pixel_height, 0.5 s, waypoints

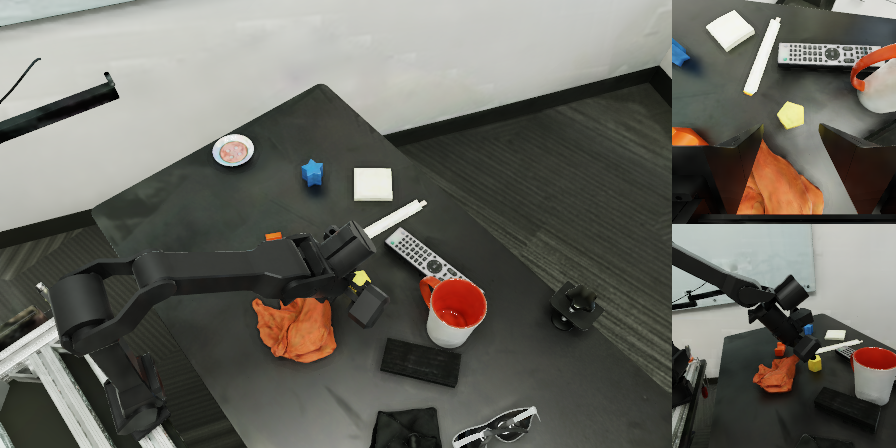R 23 866 440, 36 84 41, 75 0 -66, 65. Camera 936, 0 84 54, 100 0 0

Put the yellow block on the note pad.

R358281028500501500502
